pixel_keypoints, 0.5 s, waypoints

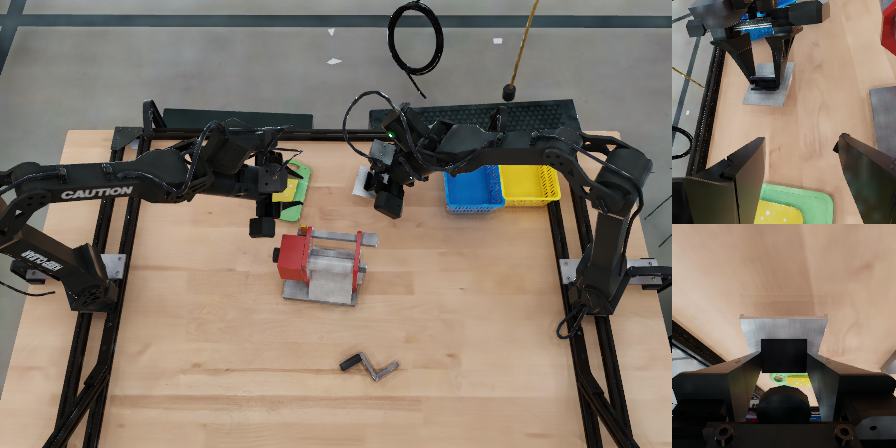R 81 -85 1105, -52 18 84, -27 89 -36, 40. L -69 -60 982, 74 7 67, -2 100 -9, 40. Camera 1028, -1 -41 -91

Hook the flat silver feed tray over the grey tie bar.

R599415440540417406540433425 L404437500461476500462423500
